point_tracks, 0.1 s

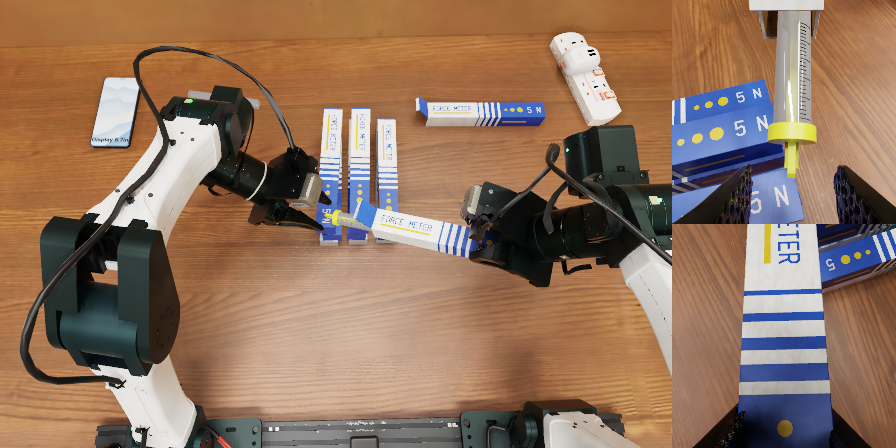R 198 30 637, -46 15 87, 31 -90 32, 32. L -27 -17 709, 79 39 46, -28 91 -30, 39. Camera 801, -1 -34 -94
0: (562.0, 234.6, 0.532)
1: (479.2, 264.1, 0.628)
2: (487.3, 228.7, 0.645)
10: (247.5, 177.2, 0.654)
11: (312.4, 230.6, 0.700)
12: (323.8, 194.9, 0.718)

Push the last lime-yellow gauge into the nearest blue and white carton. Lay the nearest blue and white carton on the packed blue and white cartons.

0: (561.9, 234.6, 0.532)
1: (479.3, 263.4, 0.629)
2: (487.1, 229.3, 0.644)
10: (247.5, 177.2, 0.654)
11: (312.6, 229.7, 0.701)
12: (323.5, 195.7, 0.718)
